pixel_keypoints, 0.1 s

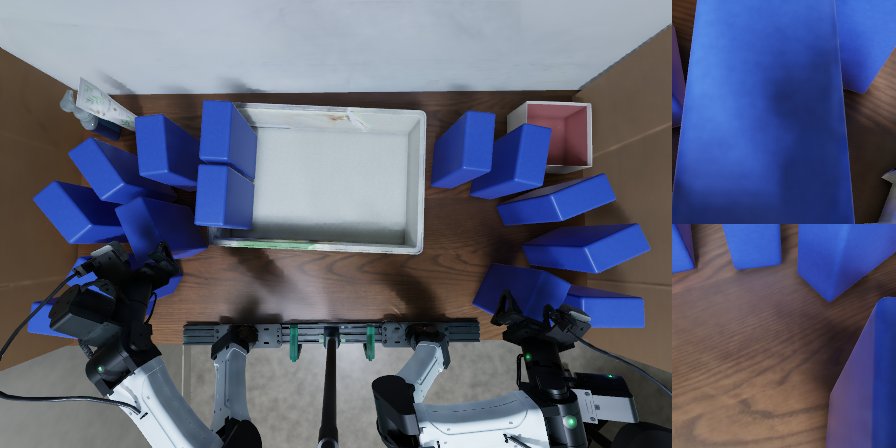R 417 171 593, 24 -69 68, 94 34 0, 93. L -431 70 613, -30 -63 72, 90 -43 0, 93. Camera 867, 0 -6 -100

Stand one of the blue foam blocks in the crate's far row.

R716726488680621480729651475 L289607482326524483278555478
